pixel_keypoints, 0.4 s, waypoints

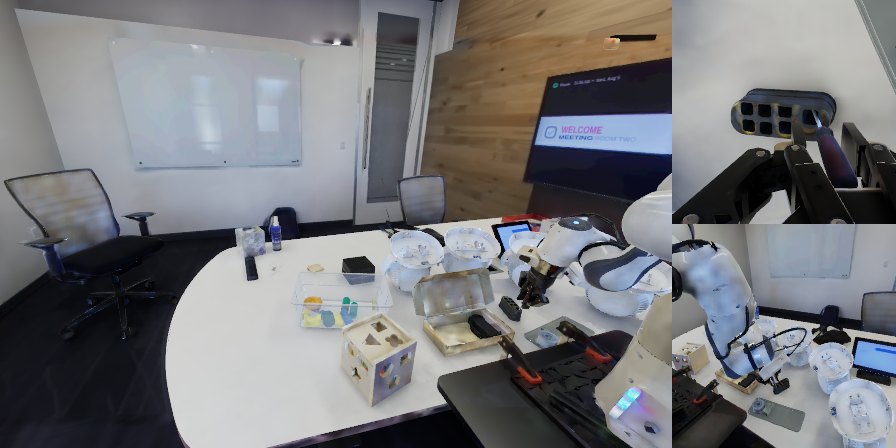R 664 274 956, 0 80 60, -9 59 -80, 32. Camera 655, 3 -94 -35

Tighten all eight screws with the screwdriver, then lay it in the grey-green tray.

R703581497684609493690623502
